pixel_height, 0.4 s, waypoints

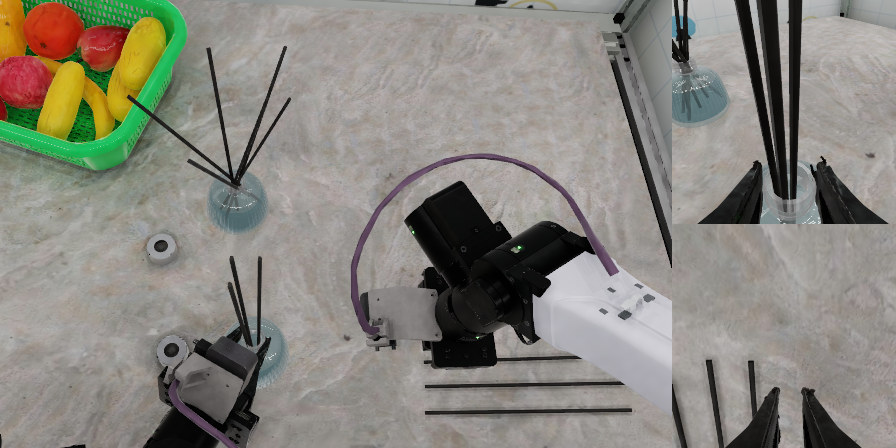R 173 658 201, -6 99 10, -6 -10 99, 13. L -34 634 175, 46 21 87, 88 1 -47, 28. Camera 708, 8 89 45, 100 -9 0

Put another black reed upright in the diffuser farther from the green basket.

R437346040494502497501 L250344074500500500490
